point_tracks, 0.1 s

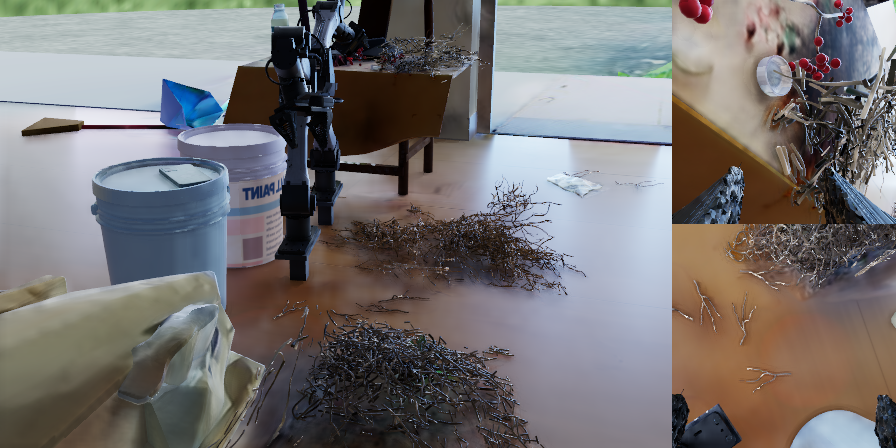R -61 -178 1851, 26 96 -14, -66 7 -75, 94. L 83 -554 2684, 55 32 77, 63 -76 -14, 41. Camera 820, -1 -95 -32
0: (294.9, 92.6, 1.868)
1: (325.7, 143.5, 1.894)
2: (290.4, 143.3, 1.809)
10: (341.6, 32.4, 2.591)
11: (368.1, 43.4, 2.680)
12: (356.0, 58.3, 2.689)

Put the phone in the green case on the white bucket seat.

0: (281.2, 94.2, 1.869)
1: (312.5, 145.1, 1.889)
2: (274.3, 144.1, 1.808)
10: (338.1, 29.8, 2.595)
11: (362.9, 38.0, 2.690)
12: (352.7, 53.9, 2.696)
